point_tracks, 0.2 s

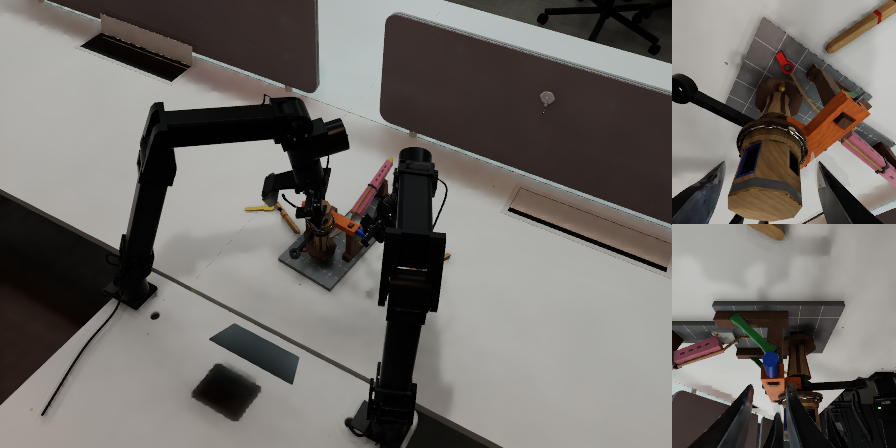R 70 8 1320, -39 34 85, -59 61 -52, 25. L -33 -25 1338, 17 69 71, 8 -72 69, 70. Camera 1125, 0 -67 -74
0: (398.0, 206.2, 1.217)
1: (376.5, 221.0, 1.331)
2: (363.9, 234.6, 1.308)
10: (308.5, 168.8, 1.253)
11: (321.9, 197.0, 1.369)
12: (317.8, 227.7, 1.307)

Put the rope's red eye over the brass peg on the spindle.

0: (397.9, 205.9, 1.217)
1: (376.5, 220.6, 1.331)
2: (363.8, 234.5, 1.308)
10: (308.4, 166.3, 1.248)
11: (323.8, 196.1, 1.361)
12: (314.9, 224.9, 1.304)
